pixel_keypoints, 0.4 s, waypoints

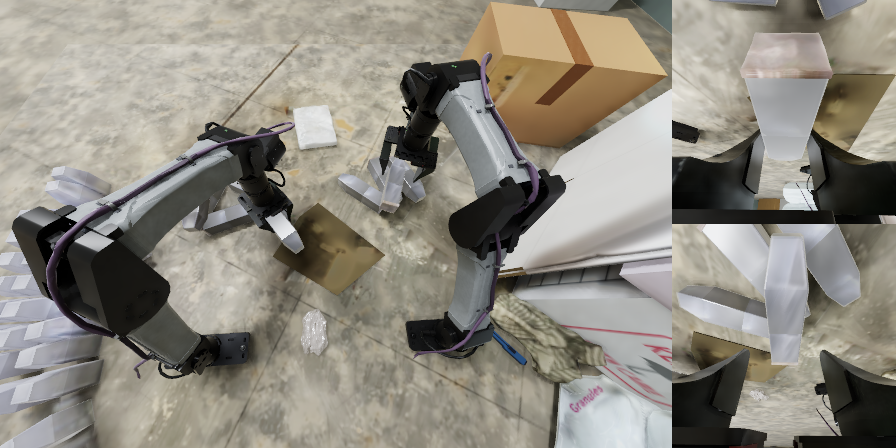R 183 -147 568, 0 27 96, 96 26 -7, 87. L -161 -4 554, -5 41 91, 76 -58 31, 49. Camera 613, 3 -37 -93

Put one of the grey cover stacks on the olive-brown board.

R579384500545417500581431500 L471489472483505478469526486
